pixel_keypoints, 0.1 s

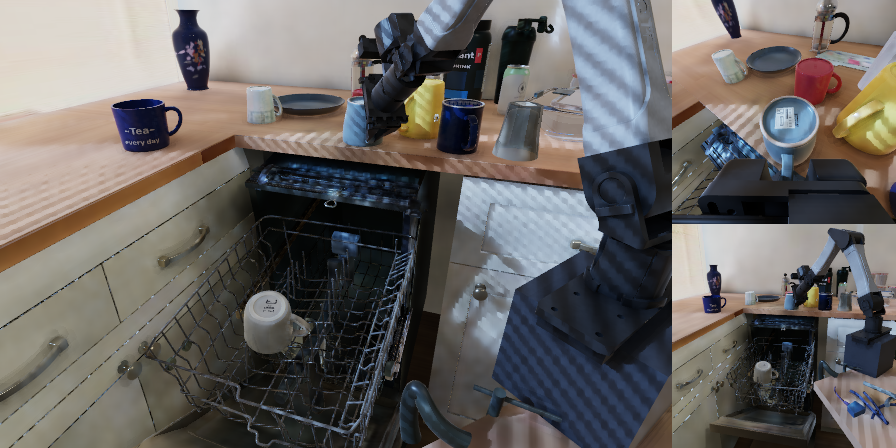R 73 -178 824, -26 12 96, 96 -9 27, 11. Camera 261, 0 -88 -47

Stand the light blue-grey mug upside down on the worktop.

R557340502529374503537374500
